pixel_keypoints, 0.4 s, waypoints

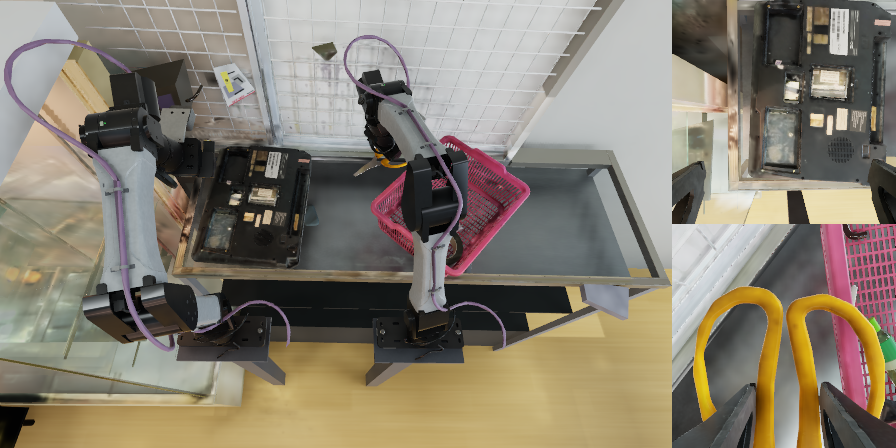R 146 -191 942, 30 21 93, 61 70 -36, 34. L -296 -120 732, 1 1 100, 100 2 -1, 90. Camera 896, 2 -47 -88

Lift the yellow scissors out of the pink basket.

R527366525535389517540397530
